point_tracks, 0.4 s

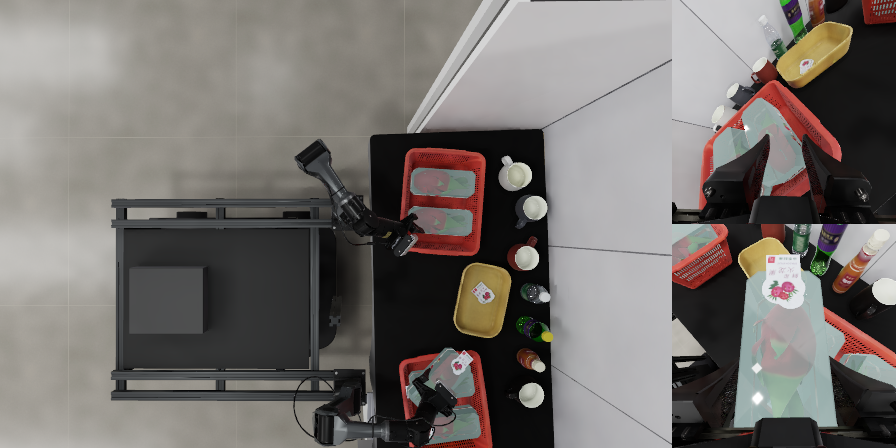R 315 484 1790, 39 -40 83, 71 70 0, 85. L 254 38 1838, 77 18 61, -54 70 48, 40. Camera 2011, -2 -1 -100
0: (428.5, 408.2, 1.691)
1: (426.5, 370.1, 1.790)
2: (450.9, 394.1, 1.791)
10: (389.4, 229.5, 1.765)
11: (410.9, 242.6, 1.852)
12: (422.5, 229.4, 1.824)

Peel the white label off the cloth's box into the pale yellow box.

0: (426.5, 387.9, 1.683)
1: (418.9, 351.2, 1.780)
2: (446.4, 365.9, 1.780)
10: (386.1, 234.5, 1.774)
11: (407.1, 247.2, 1.864)
12: (420.3, 238.4, 1.827)
